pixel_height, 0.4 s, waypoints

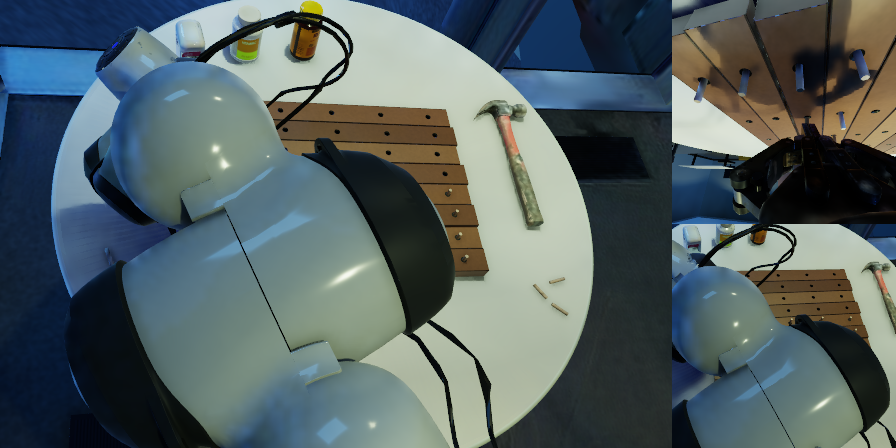R 102 799 487, 70 71 -9, 12 1 99, 4. Camera 850, 19 85 49, 98 -21 0

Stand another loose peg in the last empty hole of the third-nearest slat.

R290206047501500500496
